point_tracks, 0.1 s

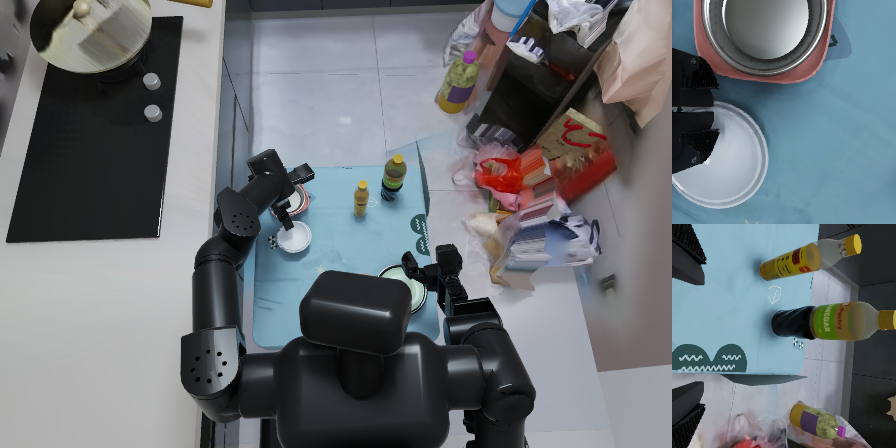R 249 67 1291, -16 -52 84, 98 -18 7, 82. L -159 -4 1424, 10 51 86, 52 71 -48, 4. Camera 1380, 0 -36 -93
0: (437.4, 272.8, 1.191)
1: (405.5, 250.6, 1.288)
2: (440.0, 244.0, 1.295)
10: (277.5, 202.0, 1.321)
11: (287.4, 225.6, 1.418)
12: (283.8, 220.1, 1.429)

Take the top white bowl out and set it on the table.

10: (277.8, 201.9, 1.318)
11: (287.4, 225.2, 1.415)
12: (284.5, 220.7, 1.425)
